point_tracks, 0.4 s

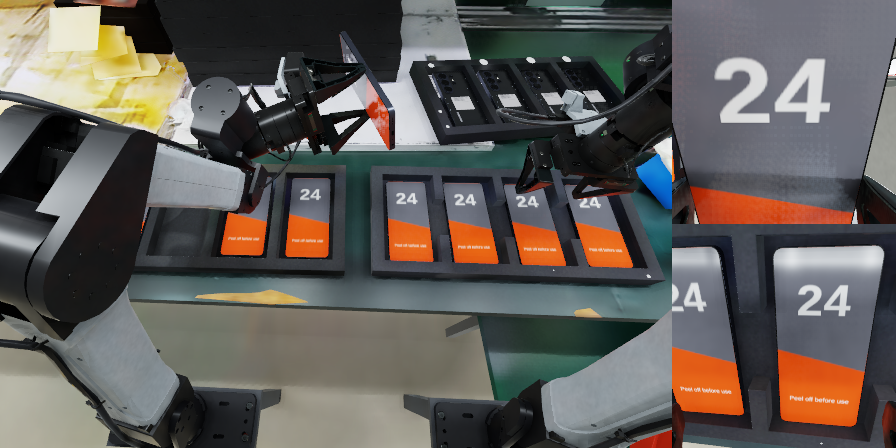R 345 -57 517, -12 41 90, 99 9 10, 97. L 31 -180 452, 93 -36 -1, -17 -41 -90, 78. Camera 561, -1 -43 -90
0: (619.7, 139.9, 0.409)
1: (516.8, 184.8, 0.512)
2: (584.5, 192.0, 0.523)
10: (278.3, 126.5, 0.453)
11: (354.0, 65.5, 0.408)
12: (361.4, 120.0, 0.496)

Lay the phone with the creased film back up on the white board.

0: (626.5, 126.4, 0.380)
1: (500.6, 154.2, 0.452)
2: (548.1, 180.8, 0.504)
10: (278.0, 126.1, 0.451)
11: (354.6, 68.5, 0.411)
12: (361.1, 117.5, 0.491)
